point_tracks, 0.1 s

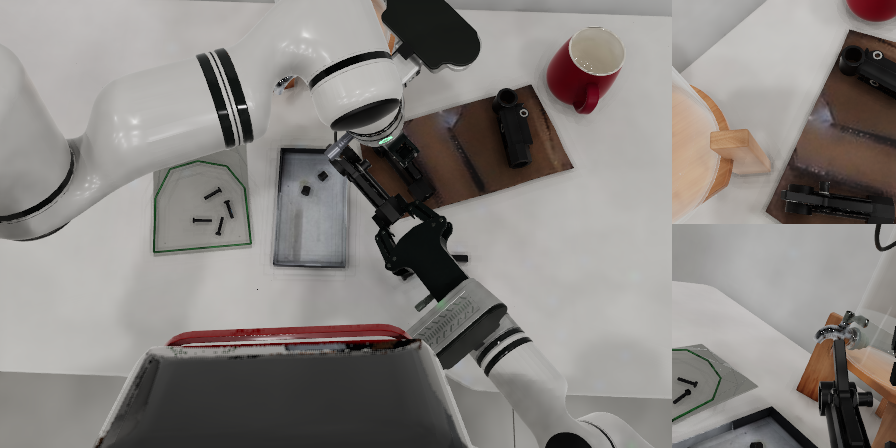R 70 -11 725, -47 -66 59, 73 -66 -16, 30. L 61 -102 700, 17 0 99, 68 72 -12, 43. Camera 796, 0 -29 -96
0: (450.6, 285.4, 0.654)
1: (378.5, 228.2, 0.729)
2: (408.9, 201.1, 0.721)
10: (377.4, 119.1, 0.581)
11: (405.8, 156.1, 0.696)
12: (368.9, 118.7, 0.703)

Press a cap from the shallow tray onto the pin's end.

0: (451.6, 283.8, 0.656)
1: (388.8, 218.6, 0.728)
2: (401.2, 207.9, 0.725)
10: (390.1, 112.9, 0.576)
11: (420.4, 150.2, 0.689)
12: (376.0, 116.7, 0.698)
